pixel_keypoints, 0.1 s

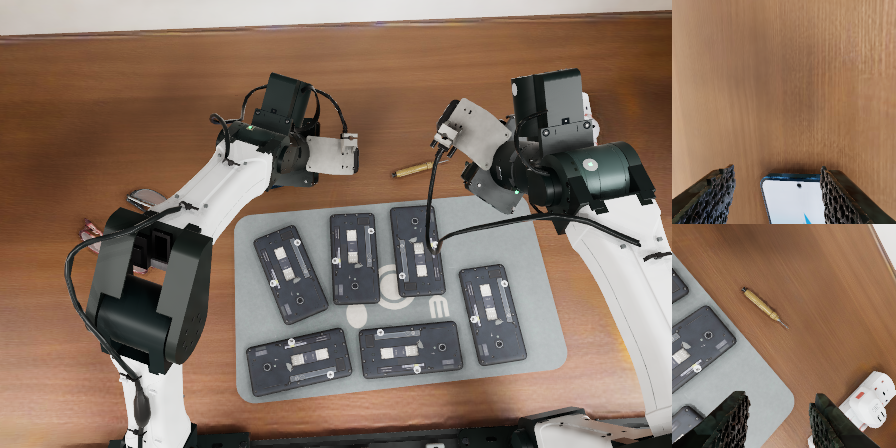R 191 -84 742, -17 -18 97, 54 -84 -6, 32. L -41 -116 928, 26 -10 96, -5 99 12, 44. Camera 886, -1 -34 -94

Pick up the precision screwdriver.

R642344569609397559614347566 L467452460505450456514398434
